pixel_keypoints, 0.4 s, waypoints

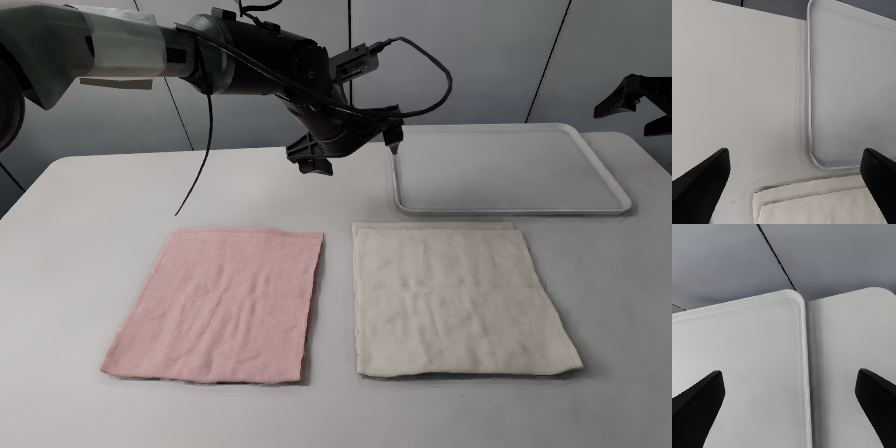R 489 -176 603, -22 10 97, 95 24 19, 99. L 35 -104 550, 37 22 90, 91 -26 -32, 99. Camera 432, -5 -70 -72

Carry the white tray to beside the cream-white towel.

R873286485763319483821355490 L491340500560376499486415502
